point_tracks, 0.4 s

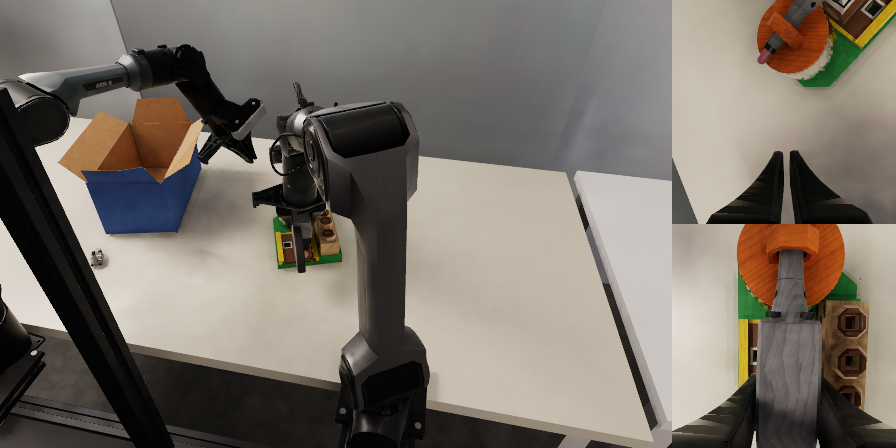R -66 -9 855, -6 57 82, 99 -9 13, 34. L -175 -137 928, 39 60 69, -56 75 -34, 5. Camera 630, 1 -77 -64
0: (300.0, 176.7, 0.757)
1: (285.9, 220.3, 0.851)
2: (314.9, 217.7, 0.858)
10: (214.8, 109.8, 0.845)
11: (245.2, 160.3, 0.924)
12: (252.8, 151.7, 0.933)

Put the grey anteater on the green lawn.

0: (302.6, 175.5, 0.755)
1: (299.6, 218.1, 0.854)
2: (310.4, 217.8, 0.855)
10: (186.9, 79.4, 0.794)
11: (221.5, 132.2, 0.884)
12: (233.2, 116.4, 0.893)
